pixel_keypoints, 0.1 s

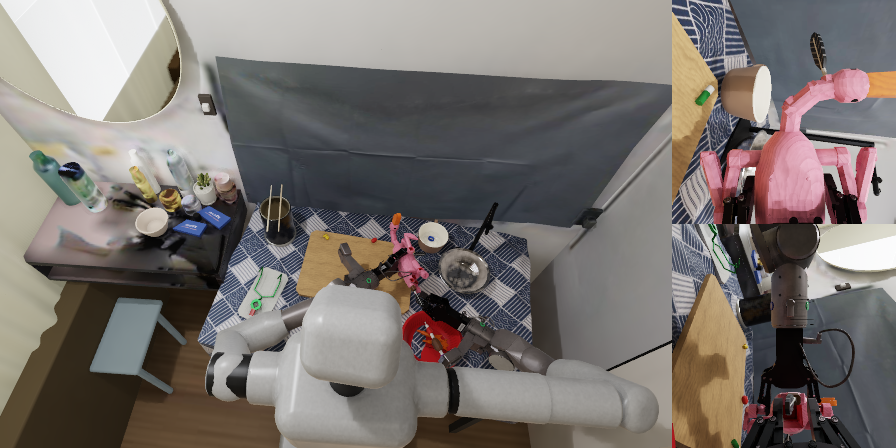R 249 215 1148, -80 -49 33, 13 -69 -71, 23. L 213 106 1248, 76 -39 52, 13 -69 -71, 62. Camera 1243, 0 -56 -83

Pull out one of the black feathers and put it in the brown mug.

R623646500584613493587608507 L540577500568544512565556489
